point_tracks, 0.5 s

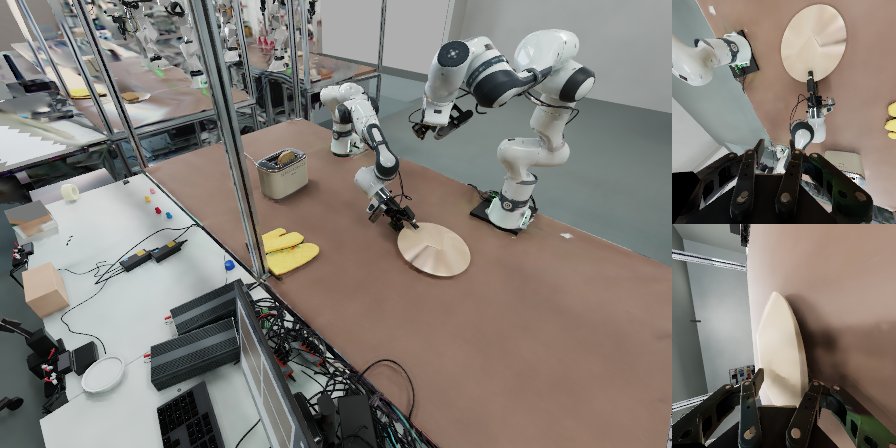R 327 31 1383, 65 74 -18, -34 50 80, 62. L 305 -308 1090, 9 24 97, -82 56 -6, 40. Camera 925, 0 -79 -61
0: (393.3, 210.8, 1.405)
1: (417.7, 226.5, 1.350)
2: (407.6, 235.7, 1.415)
10: (433.8, 111.8, 0.974)
11: (419.5, 137.3, 1.088)
12: (433.9, 127.5, 1.091)

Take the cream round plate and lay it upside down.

0: (381.0, 200.9, 1.425)
1: (404.3, 216.8, 1.373)
2: (394.4, 225.8, 1.439)
10: (433.8, 111.8, 0.974)
11: (419.5, 137.2, 1.088)
12: (433.9, 127.5, 1.091)
